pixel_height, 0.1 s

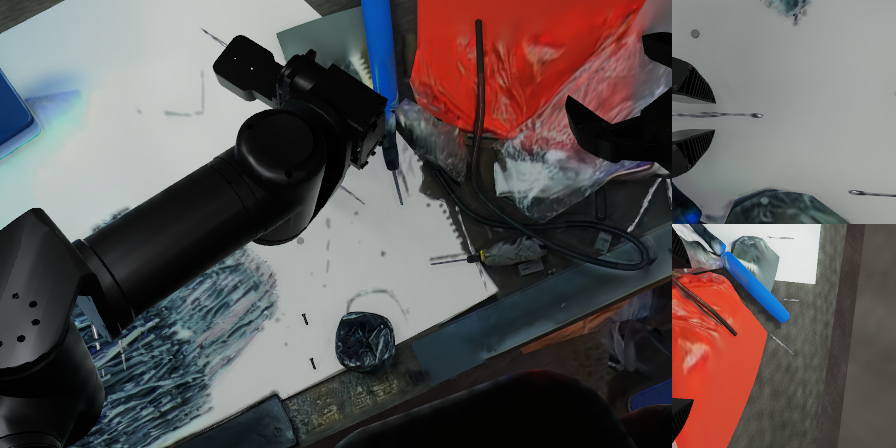R 258 888 363, -51 57 64, 78 -1 62, 94. L -7 1046 304, 0 100 0, 58 0 82, 22. Camera 1071, 0 97 23, 100 0 0

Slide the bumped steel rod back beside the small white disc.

L329175017499500500501
